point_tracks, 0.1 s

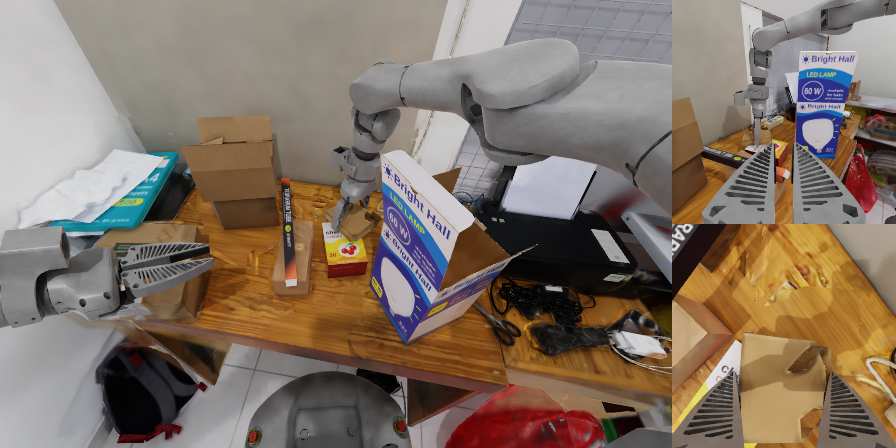R 42 -22 820, -11 60 79, 72 -50 48, 115. L -224 55 455, 84 -16 52, 49 66 -58, 22. Base. Head -4 48. Camera 679, 4 -67 -74
0: (356.5, 188.9, 0.725)
1: (333.7, 228.2, 0.787)
2: (364.6, 206.4, 0.852)
10: (111.7, 275.8, 0.393)
11: (205.0, 266.4, 0.443)
12: (199.9, 248.1, 0.467)
base: (0.000, 0.000, 0.000)
head: (-0.071, 0.841)

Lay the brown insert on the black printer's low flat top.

0: (356.7, 189.5, 0.725)
1: (334.3, 228.2, 0.788)
2: (363.9, 207.6, 0.851)
10: (111.7, 275.8, 0.393)
11: (205.1, 266.7, 0.443)
12: (199.8, 247.8, 0.468)
